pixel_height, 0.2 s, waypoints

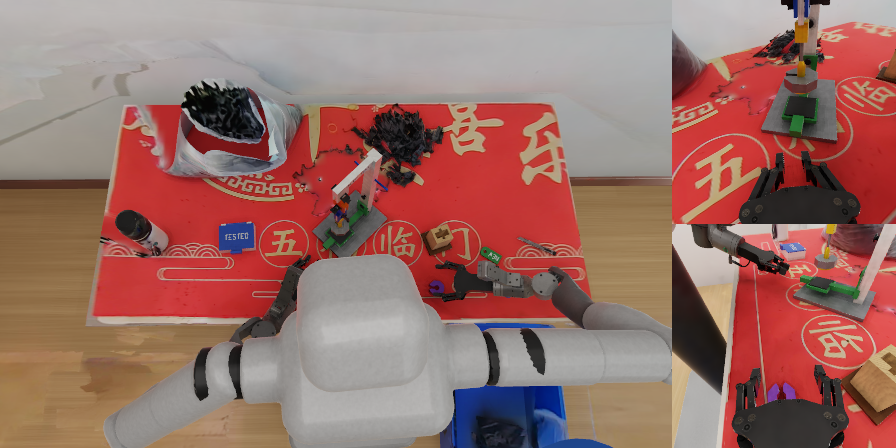R 273 1134 218, -91 38 14, 15 -1 99, 68. L -68 1156 277, 44 33 83, 88 0 -47, 22. Camera 1200, 0 95 32, 100 0 0

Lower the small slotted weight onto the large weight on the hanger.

R447286055500495499501 L313261044500500500501
